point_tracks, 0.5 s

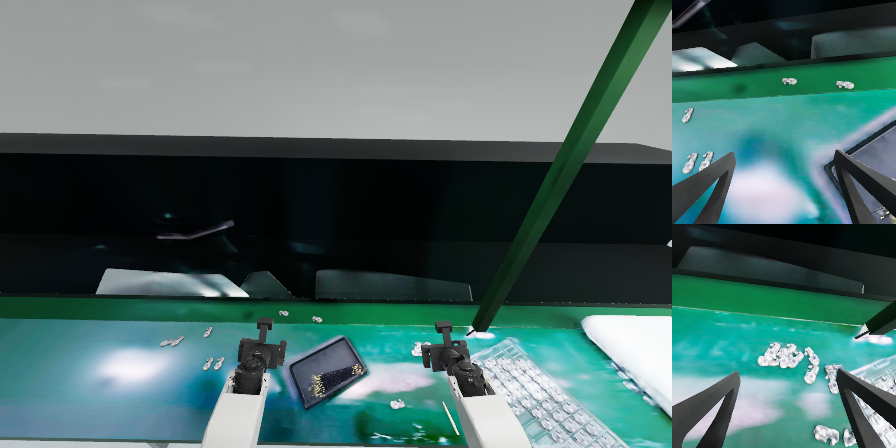R 334 400 778, 6 9 99, 99 -12 -5, 89. L -224 385 767, -9 9 99, 99 13 8, 89. Base. Head 0 31. Camera 906, 1 -85 -53
0: (453.6, 364.0, 0.659)
1: (421.1, 347.6, 0.781)
2: (454.9, 344.4, 0.775)
10: (257.8, 361.1, 0.648)
11: (283.6, 344.6, 0.771)
12: (249.4, 341.6, 0.762)
base: (0.000, 0.000, 0.000)
head: (0.000, 0.543)

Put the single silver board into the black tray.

0: (453.6, 364.0, 0.659)
1: (421.1, 347.6, 0.781)
2: (454.8, 344.4, 0.775)
10: (257.8, 361.1, 0.648)
11: (283.6, 344.5, 0.771)
12: (249.4, 341.6, 0.762)
base: (0.023, 0.009, 0.000)
